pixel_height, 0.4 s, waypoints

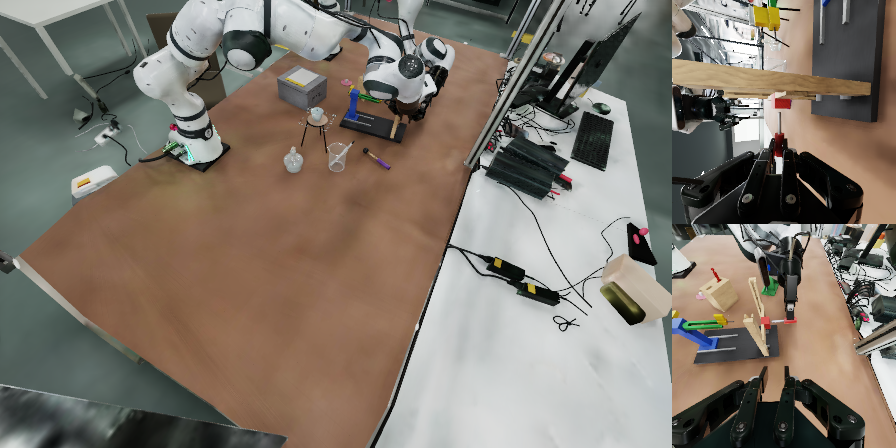R 319 690 1005, 24 82 52, 91 0 -42, 30. L 418 749 1141, -40 34 -85, 11 94 32, 15. Camera 876, 5 81 58, 100 -7 0

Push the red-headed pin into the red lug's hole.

R406119186500500500499 L420113126500500500485
